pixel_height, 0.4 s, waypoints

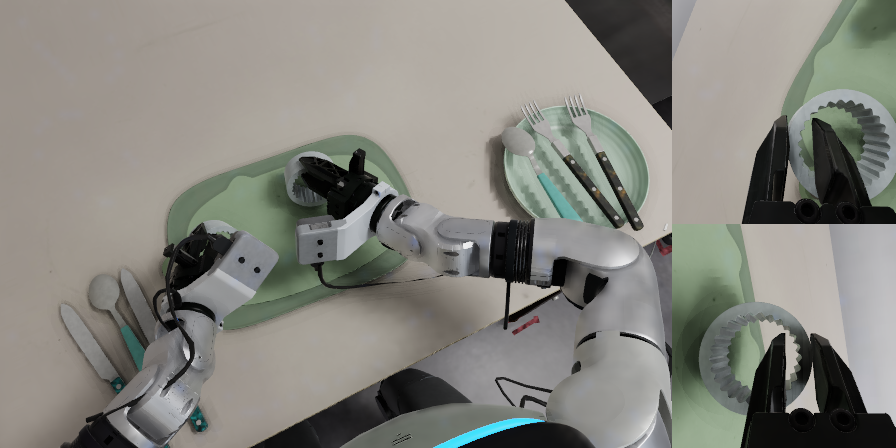R -37 602 312, -75 26 60, 2 -91 42, 15. L -154 596 220, -4 44 90, 61 72 -33, 15. Camera 675, 0 93 37, 100 0 0

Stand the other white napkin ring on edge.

R291159082534481495485 L201230088512511516485
